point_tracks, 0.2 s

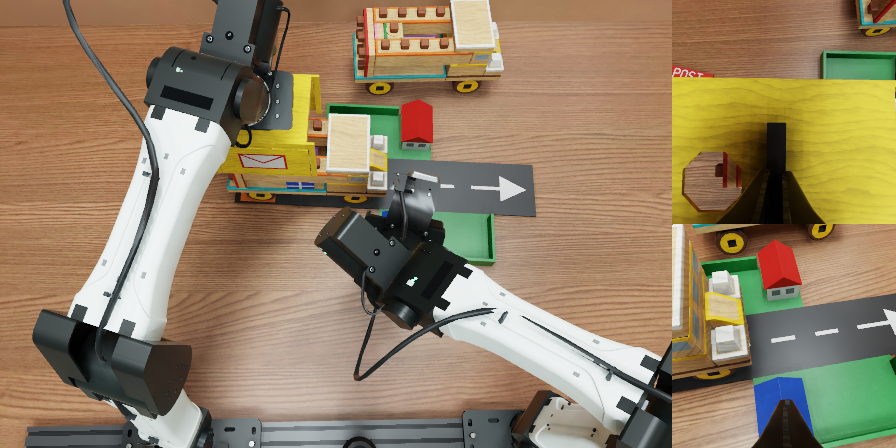R 97 -14 789, 19 -48 86, 97 22 -9, 0. L -98 -156 728, 3 -17 99, 100 4 -3, 9. Camera 908, 1 -34 -94
0: (397.7, 259.4, 0.687)
1: (398.6, 212.1, 0.790)
2: (412.7, 215.2, 0.789)
10: (241.7, 98.4, 0.610)
11: (271.2, 103.6, 0.728)
12: (249.0, 102.8, 0.728)

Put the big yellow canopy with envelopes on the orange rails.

0: (397.8, 259.4, 0.687)
1: (398.7, 212.1, 0.790)
2: (412.7, 215.3, 0.789)
10: (246.7, 98.9, 0.615)
11: (270.4, 101.4, 0.732)
12: (255.0, 101.0, 0.733)
